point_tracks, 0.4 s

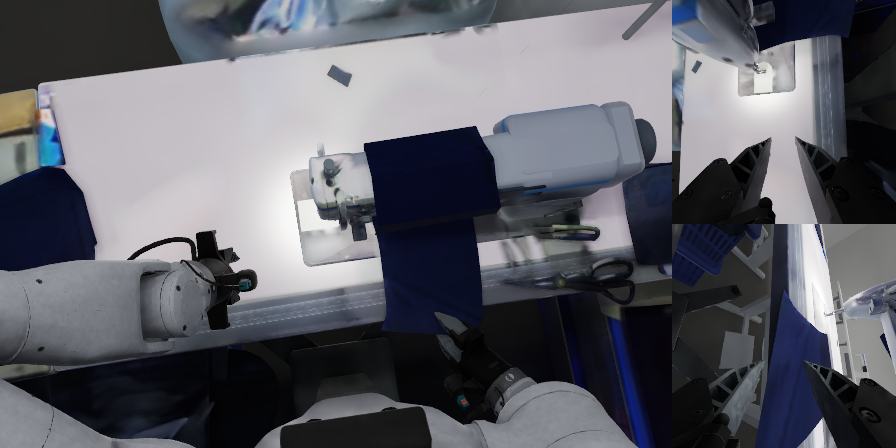R 184 181 1087, -55 -56 62, -8 -70 -71, 46. L -161 72 955, 22 -12 97, 13 99 9, 28. Camera 1108, 0 -18 -98
0: (486.5, 372.5, 1.013)
1: (438.3, 335.5, 1.110)
2: (439.9, 313.9, 1.064)
10: (200.3, 286.0, 0.839)
11: (236.0, 284.5, 0.957)
12: (231.4, 254.5, 0.953)

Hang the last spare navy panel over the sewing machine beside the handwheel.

0: (485.2, 369.4, 1.015)
1: (437.2, 332.8, 1.113)
2: (438.8, 311.1, 1.066)
10: (200.3, 286.0, 0.839)
11: (236.0, 284.9, 0.957)
12: (231.4, 254.2, 0.953)
